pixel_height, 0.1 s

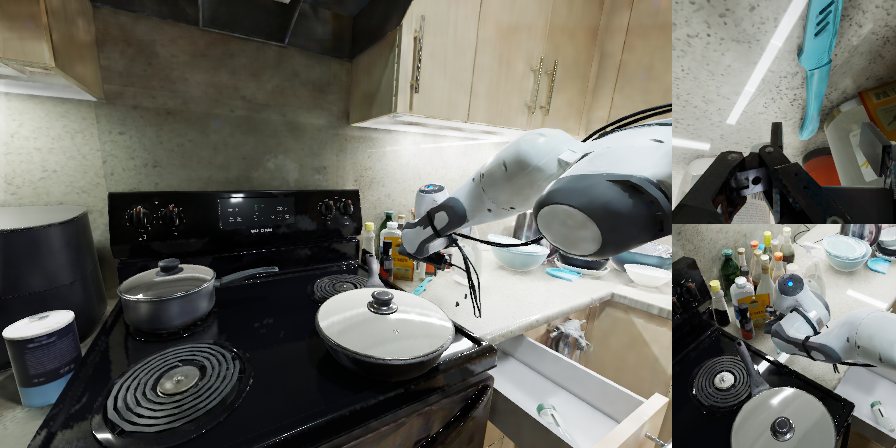R 329 344 902, 20 86 46, -81 -12 58, 59. Camera 365, 0 20 98, 100 -2 0

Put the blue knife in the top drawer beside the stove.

R427270020500500499499
